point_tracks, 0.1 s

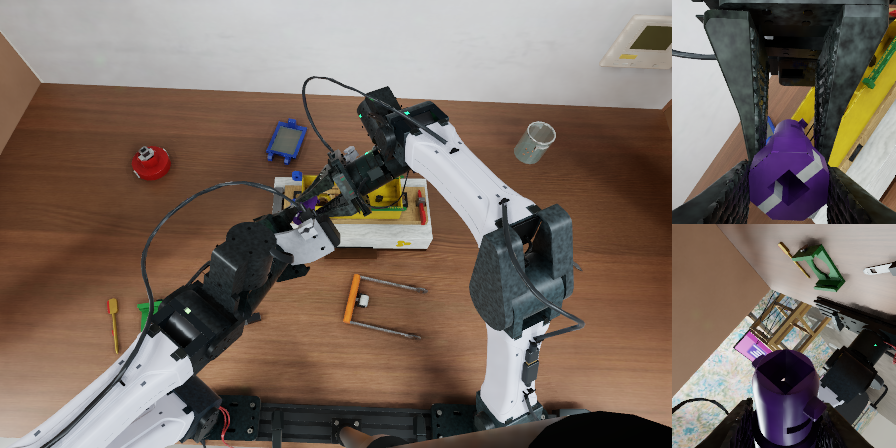R -44 -29 700, -86 47 21, 52 78 34, 29. L -56 -9 675, 37 -57 74, 51 79 35, 34. Camera 836, 2 -45 -89
0: (373.9, 169.3, 0.675)
1: (300.9, 194.0, 0.691)
2: (317.2, 218.2, 0.708)
10: (261.6, 267.3, 0.587)
11: (309.1, 231.5, 0.685)
12: (290.4, 204.3, 0.666)

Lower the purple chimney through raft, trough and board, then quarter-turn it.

0: (373.9, 169.2, 0.675)
1: (298.2, 190.1, 0.689)
2: (319.5, 221.7, 0.711)
10: (261.6, 267.3, 0.587)
11: (303.2, 223.2, 0.679)
12: (296.3, 213.0, 0.672)
